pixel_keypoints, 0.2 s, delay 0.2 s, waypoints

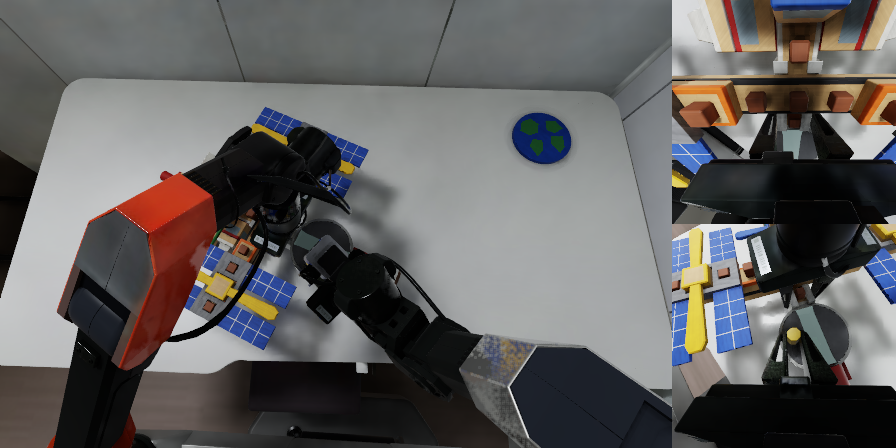R -36 63 598, -60 -33 73, 67 -71 23, 15. L -84 14 645, -7 28 96, 44 -85 28, 38. Camera 690, 0 -32 -95

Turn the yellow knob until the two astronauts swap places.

R554609501494566501506546499 L446478500454504492447520508
